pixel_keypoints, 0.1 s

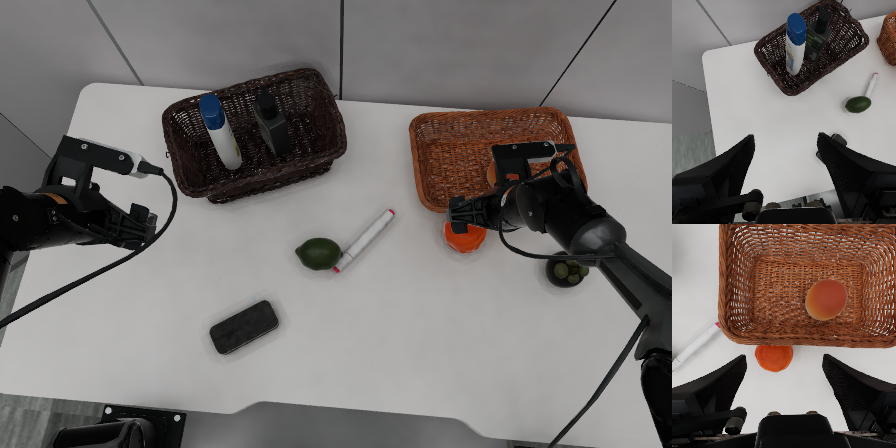R 243 -17 807, -3 6 100, 99 -10 4, 98. L -287 -14 666, 11 -7 99, 96 25 -9, 81. Camera 855, 0 -35 -94

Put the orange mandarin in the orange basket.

R666500497601506498676498497 L226492500322500500249469500
